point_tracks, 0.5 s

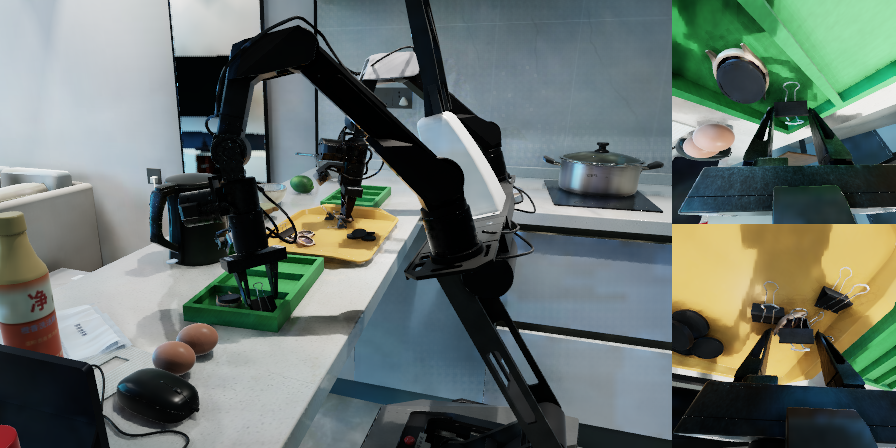R 30 -40 1363, -14 90 41, -17 -43 89, 54. L -126 127 835, 16 98 14, 86 -21 46, 41. Camera 389, 0 -96 -28
0: (353.3, 168.6, 1.313)
1: (349.4, 215.1, 1.330)
2: (344.3, 204.3, 1.395)
10: (248.4, 229.7, 0.818)
11: (278.1, 293.7, 0.849)
12: (244.8, 303.7, 0.821)

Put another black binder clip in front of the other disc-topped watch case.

0: (353.2, 169.5, 1.316)
1: (348.5, 214.1, 1.343)
2: (344.9, 206.7, 1.388)
10: (249.0, 231.0, 0.821)
11: (282.5, 293.6, 0.855)
12: (241.1, 306.0, 0.820)
